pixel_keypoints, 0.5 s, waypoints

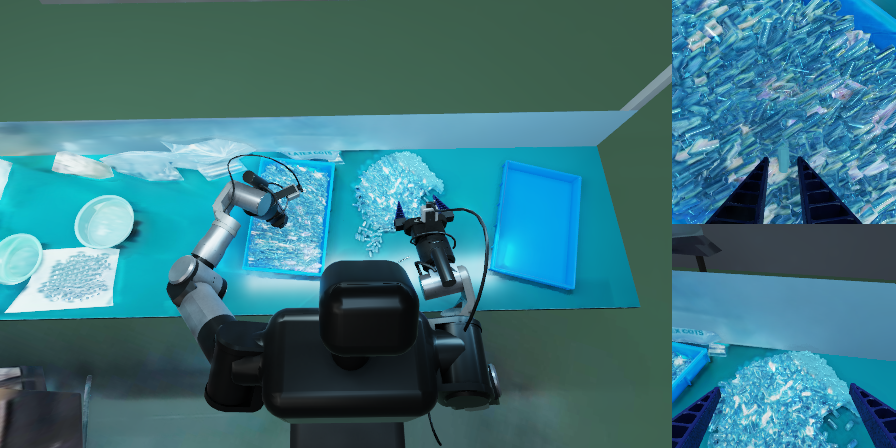R 241 -70 1195, -15 -81 57, 98 -17 2, 103. L -177 -26 1367, 29 15 95, 51 81 -28, 26. Camera 1345, 0 -34 -94

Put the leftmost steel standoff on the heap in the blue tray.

L429469452451492453440467458
